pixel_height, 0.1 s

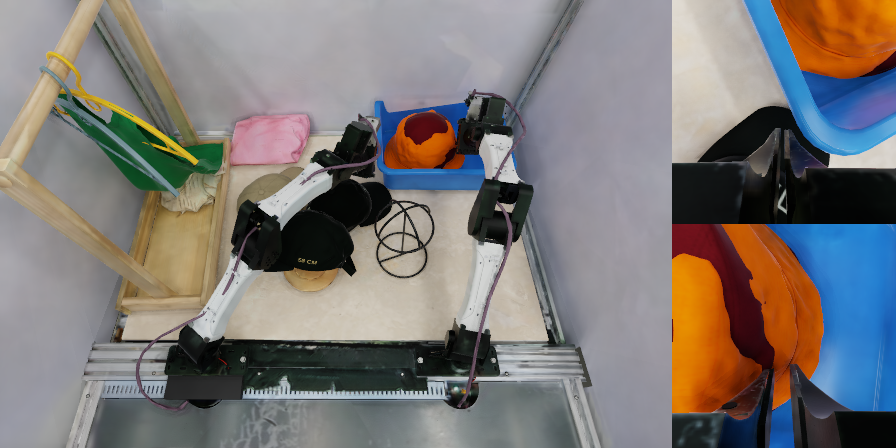R 363 891 782, -9 72 69, 100 9 3, 13. L 84 864 692, 46 59 66, 88 -20 -43, 0. Camera 983, -2 87 50, 100 2 0

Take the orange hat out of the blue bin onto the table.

R452143107502492502499 L372166119500500500500
